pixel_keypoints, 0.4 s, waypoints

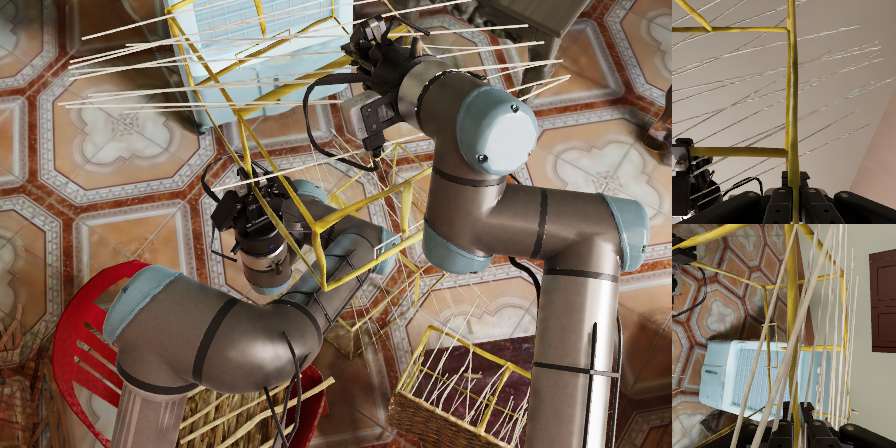R 22 -212 1033, -43 -42 80, -25 -79 -55, 9. L -117 -64 1121, -2 -48 -88, -86 46 -23, 7. Camera 1936, 0 -48 -88

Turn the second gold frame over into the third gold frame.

R512273509462298507458274519 L342587404334480428349474432
